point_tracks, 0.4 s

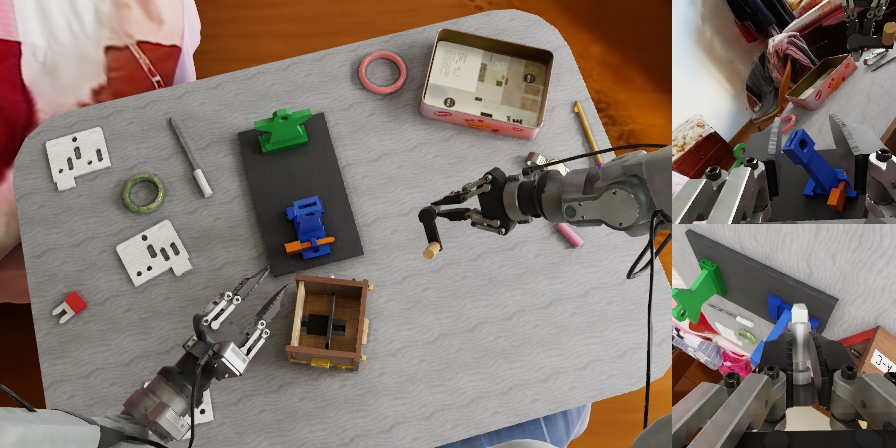R 150 -23 1162, -74 8 66, 27 94 20, 14. L -85 78 1063, 61 -71 35, 63 71 32, 31. Camera 1254, 0 -33 -95
0: (510.5, 200.3, 1.083)
1: (435.0, 197.1, 1.159)
2: (440.8, 219.2, 1.166)
10: (213.3, 349.6, 1.021)
11: (285.1, 294.5, 1.071)
12: (260.0, 268.4, 1.055)

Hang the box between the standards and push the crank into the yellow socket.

0: (486.2, 208.9, 1.085)
1: (408.1, 198.0, 1.148)
2: (408.1, 211.7, 1.150)
10: (252.2, 343.1, 1.010)
11: (315.8, 281.3, 1.065)
12: (284.9, 258.6, 1.058)
